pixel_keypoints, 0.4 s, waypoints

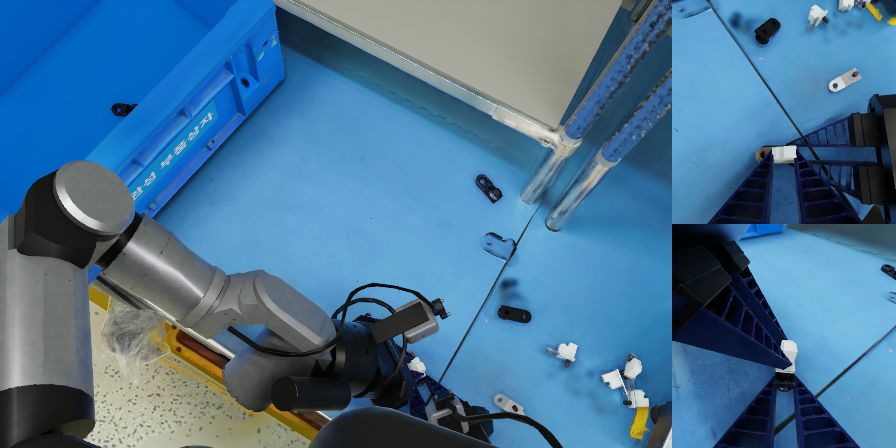R 114 216 1103, -34 -65 68, 92 -38 11, 18. L 105 191 1080, 62 17 77, 39 78 -48, 21. Camera 1132, 0 -27 -96

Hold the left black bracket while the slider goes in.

R622846501577741502590732500 L526709501582723506576704496
